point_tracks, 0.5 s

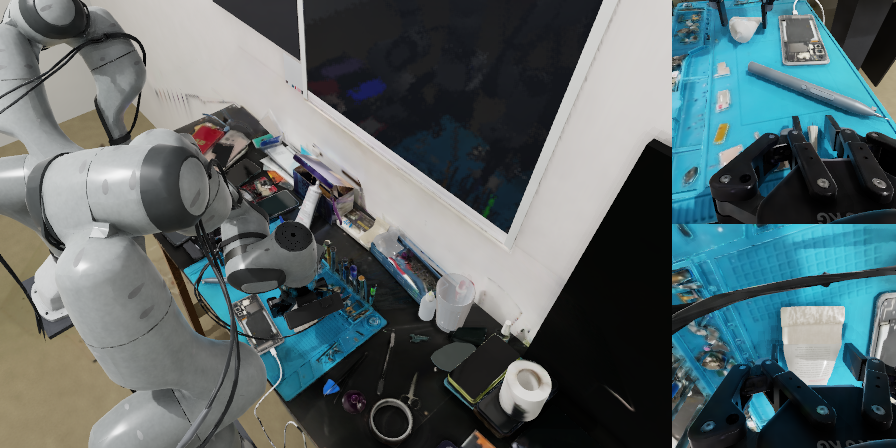R -90 207 1198, -3 55 84, -91 33 -25, 69. L -283 93 1293, 39 92 -4, -88 36 -30, 30. Camera 1057, 0 -65 -76
0: (297.3, 288.1, 1.098)
1: (315.9, 303.1, 1.209)
2: (281.5, 316.8, 1.187)
10: (210.3, 217.1, 1.298)
11: (218.4, 263.1, 1.286)
12: (236.5, 255.9, 1.301)

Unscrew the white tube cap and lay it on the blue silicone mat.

0: (297.5, 281.5, 1.083)
1: (316.9, 297.6, 1.194)
2: (280.8, 311.6, 1.171)
10: (207.6, 209.7, 1.290)
11: (214.9, 256.2, 1.276)
12: (234.8, 248.5, 1.293)
